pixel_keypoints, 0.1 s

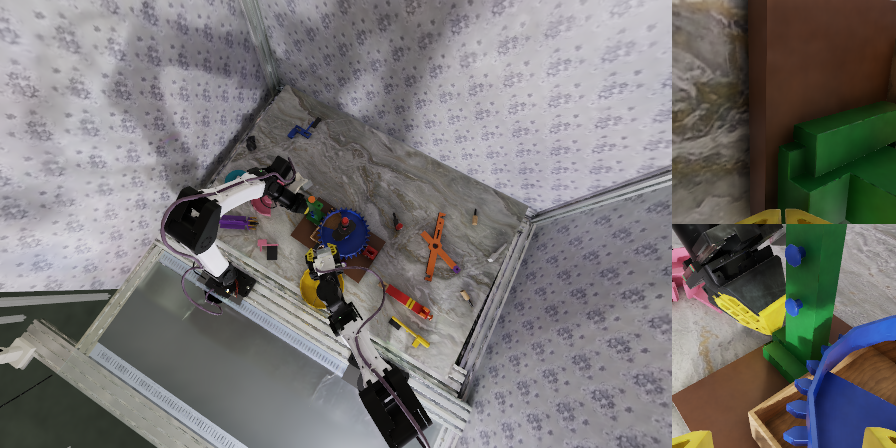R -50 82 824, -27 -81 53, 96 -28 7, 49. L -113 -51 947, 60 41 68, 65 24 -72, 0. Camera 942, 0 -23 -97

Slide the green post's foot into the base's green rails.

R494589500473543499496532500 L449458497474481497471480497
